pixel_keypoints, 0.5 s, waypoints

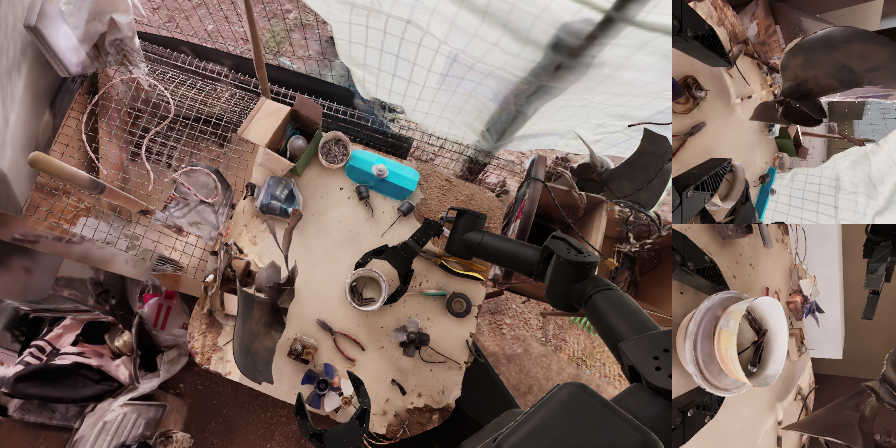R 76 184 1054, -66 73 18, -71 -68 17, 101. L -33 327 844, -38 -80 47, 92 -38 9, 108. Camera 1088, -1 -24 -97

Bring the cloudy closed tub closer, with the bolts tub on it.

R556556512540620514514585510
